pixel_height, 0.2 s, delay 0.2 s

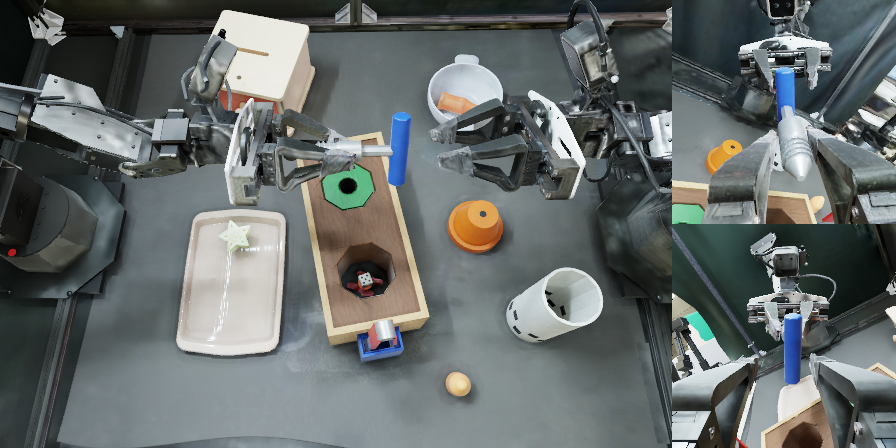R 96 420 250, -100 -2 0, -1 50 87, 42. L -7 432 251, 100 0 -1, -1 -49 -87, 23. Camera 696, -3 93 37, 100 4 0

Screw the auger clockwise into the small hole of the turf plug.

R407149266501497500499 L346148272499499497479
